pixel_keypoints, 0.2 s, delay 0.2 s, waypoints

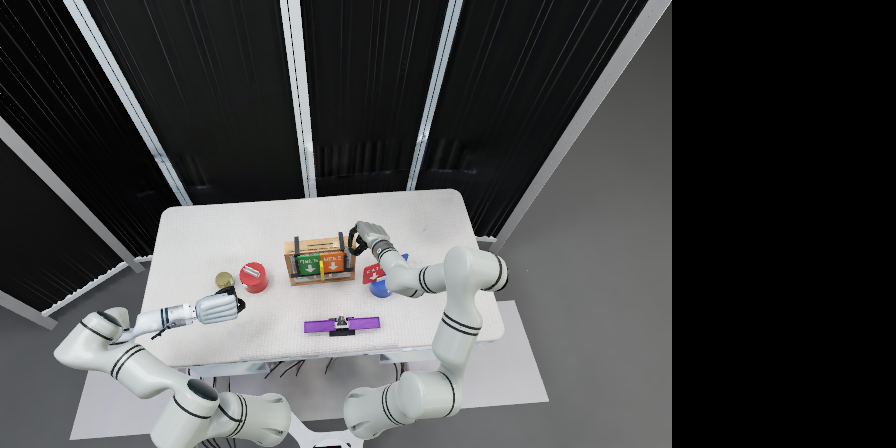R 40 74 1134, -76 45 47, -9 -79 61, 0, tips -12 101 99, -31 107 128, -29 87 77, -41 86 60, -60 81 54. L -308 220 1141, 8 3 100, 99 11 -8, 12, tips 14 97 105, 40 109 135, 36 84 80, 49 85 63, 64 81 53. Camera 1233, -1 -55 -83

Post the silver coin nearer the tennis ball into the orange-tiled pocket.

R541507500510537505509532500t500500500i500500500l500500500 L382620500405611500392609500t500500499i500499499l500500500
